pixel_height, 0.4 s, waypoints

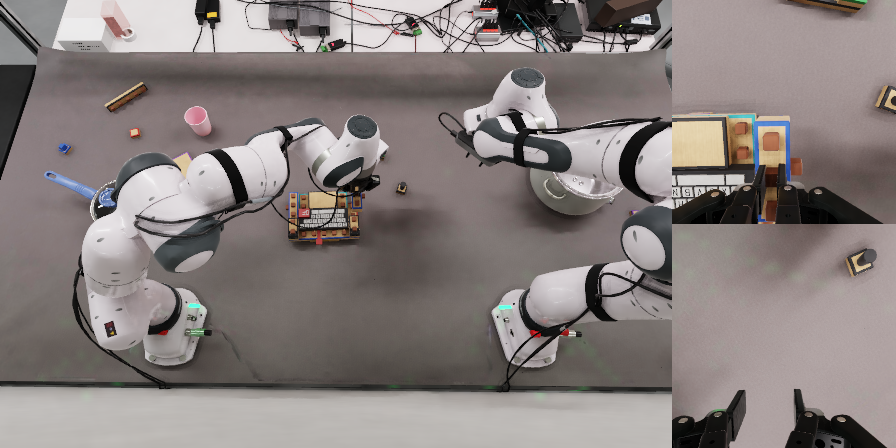R 408 1041 587, 0 100 0, -74 1 68, 44. L 52 1096 501, 1 100 -1, 100 -1 4, 14. Camera 1214, -1 94 34, 100 1 0

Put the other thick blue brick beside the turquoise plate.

R476158173500500500499 L354195103499500503486
